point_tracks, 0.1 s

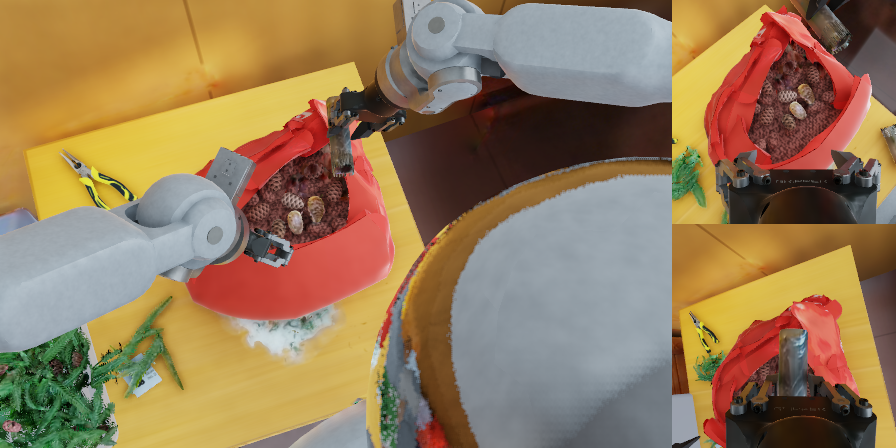R 8 -127 1160, -39 24 89, 92 6 39, 35. L -109 19 1123, 15 7 99, 89 42 -17, 90. Camera 1289, 0 -37 -93
0: (379.0, 101.6, 1.054)
1: (324.1, 131.7, 1.150)
2: (359.6, 135.6, 1.171)
10: (231.7, 232.8, 1.004)
11: (291.9, 254.7, 1.114)
12: (221.3, 220.8, 1.132)

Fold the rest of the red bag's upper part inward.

0: (379.1, 101.6, 1.054)
1: (335.6, 132.9, 1.157)
2: (348.6, 134.4, 1.164)
10: (247.0, 243.8, 0.998)
11: (304.8, 258.0, 1.111)
12: (227.6, 233.8, 1.124)
